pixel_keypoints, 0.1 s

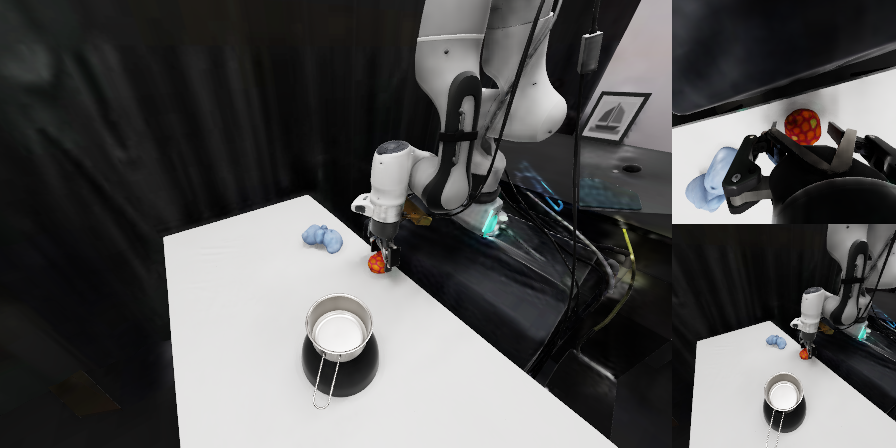R 134 111 731, 2 82 57, 30 54 -79, 84. Camera 540, -2 -83 -56

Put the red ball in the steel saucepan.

R547510505537543499551574509
